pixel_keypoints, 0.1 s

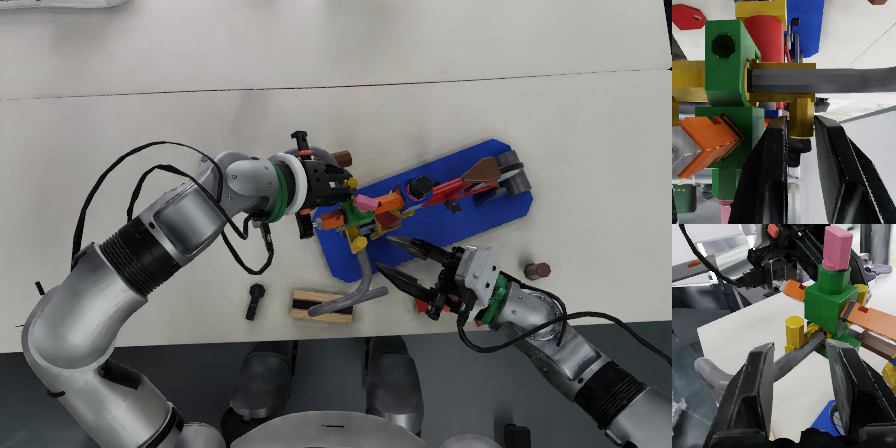R 62 35 644, -90 -41 15, 44 -85 29, 27. L 13 -46 658, 69 -7 72, -27 -95 16, 12. Camera 862, -1 -15 -99

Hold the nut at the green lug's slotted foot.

R669607500561573510579513498 L432445500508429498514453501
